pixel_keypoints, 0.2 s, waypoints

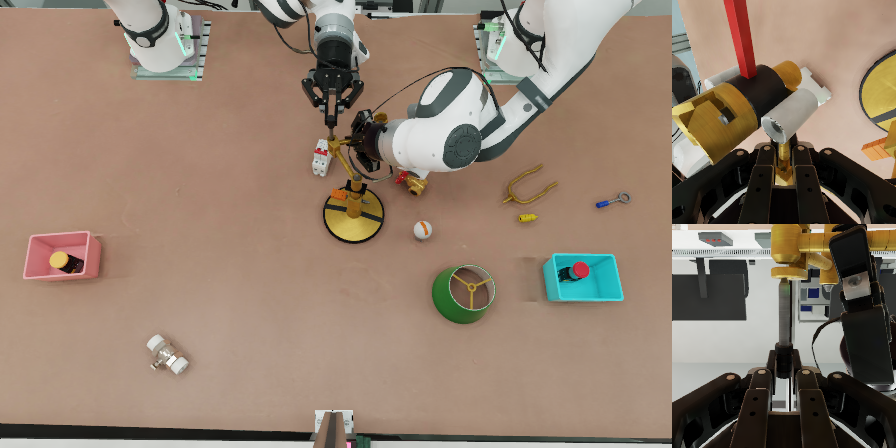R -10 -218 866, -4 96 -28, 100 4 -2, 16. L 35 -189 951, -45 -20 87, 18 94 30, 13. Camera 1027, 0 -34 -94

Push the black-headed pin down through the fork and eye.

R498272505492346507501346507 L544378500517383498514369502
